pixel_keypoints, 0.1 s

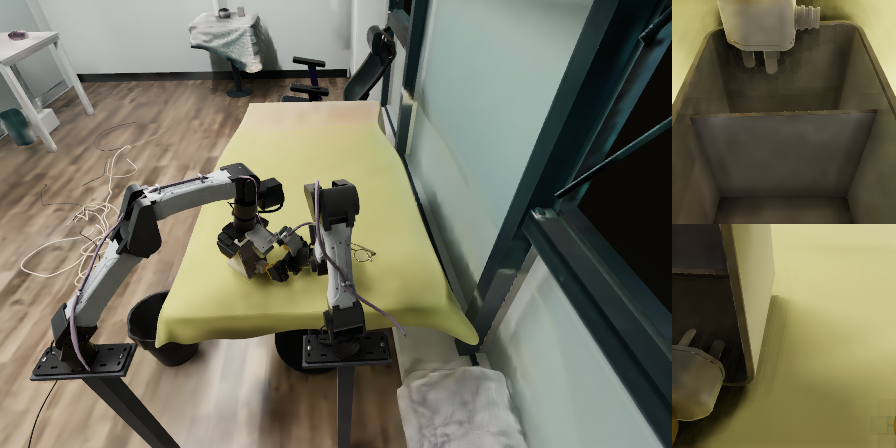R -174 102 1081, -84 5 54, 42 -59 69, 93. L -266 57 1021, -23 64 74, -53 56 -64, 86. Camera 815, 0 -75 -66

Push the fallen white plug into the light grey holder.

R473547502431568494450527501 L413492498403546505422522489
